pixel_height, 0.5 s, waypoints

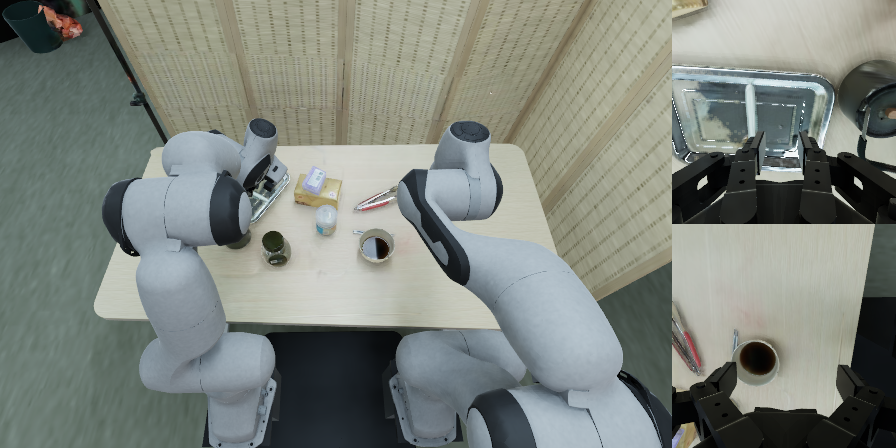R 256 789 487, 2 100 2, 3 2 -100, 85. L -255 977 731, -26 96 13, -44 0 -90, 30. Camera 1106, 2 85 52, 100 -2 0

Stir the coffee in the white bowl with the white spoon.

L258189050502506506501
